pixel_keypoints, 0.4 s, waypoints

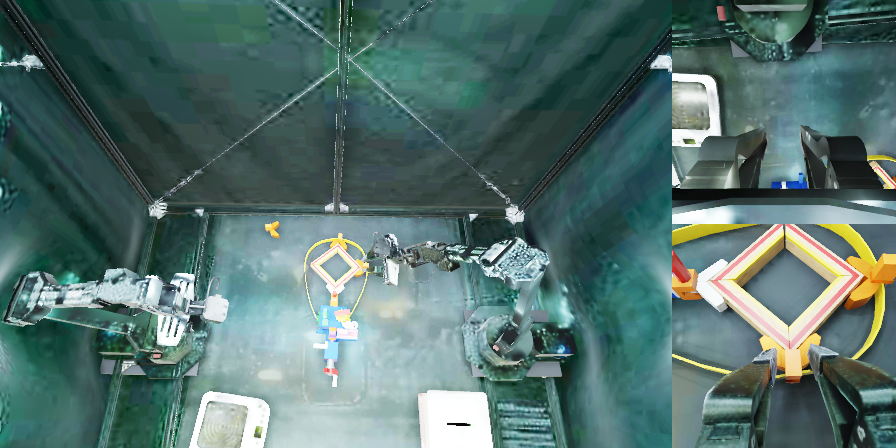R 94 128 1273, -80 23 56, 6 -89 45, 20. L -333 215 950, 7 43 90, 8 -90 43, 26. Camera 1231, 2 -44 -90

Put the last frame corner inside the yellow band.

R563542470526562468527539471 L371598541391608535385641530
